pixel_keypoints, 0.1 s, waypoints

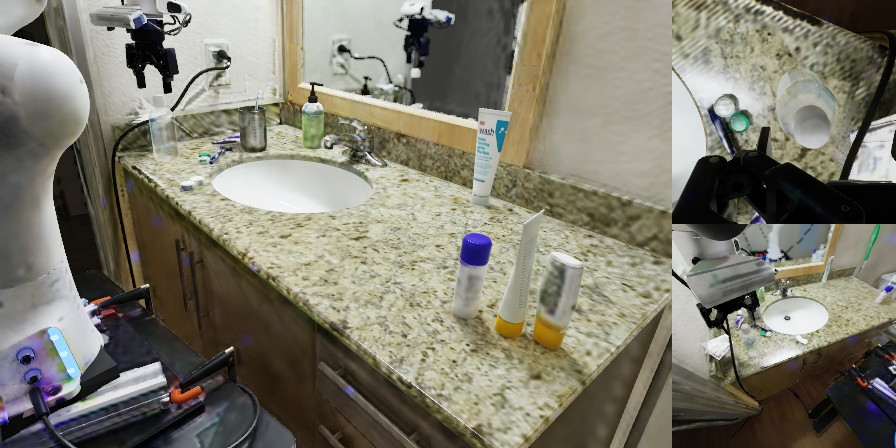R -444 -326 1135, -4 90 44, -87 -25 43, 87. Camera 377, 2 -90 -43

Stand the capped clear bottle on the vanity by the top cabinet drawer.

R315224503338306502307299503
